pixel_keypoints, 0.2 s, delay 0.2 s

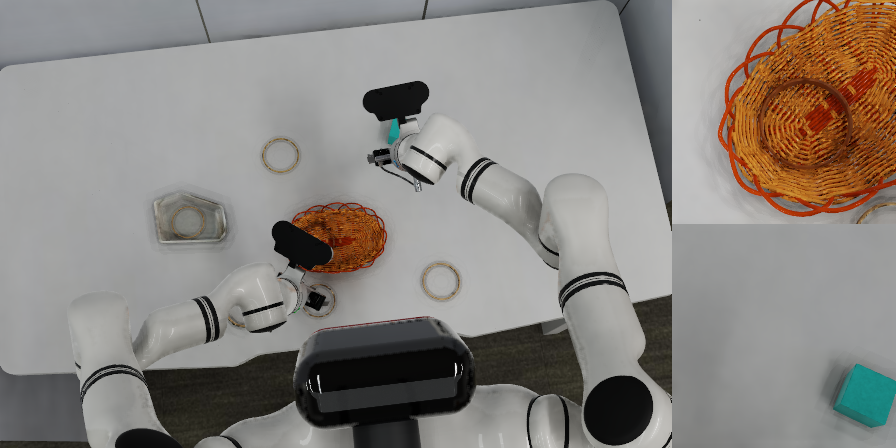R 103 -121 1363, -7 -9 99, 98 -21 5, 61. L -53 113 1369, 14 3 99, 88 46 -13, 16. Camera 1366, 0 -27 -96

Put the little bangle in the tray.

R570395500534402500583388500 L456604503479606502459589503
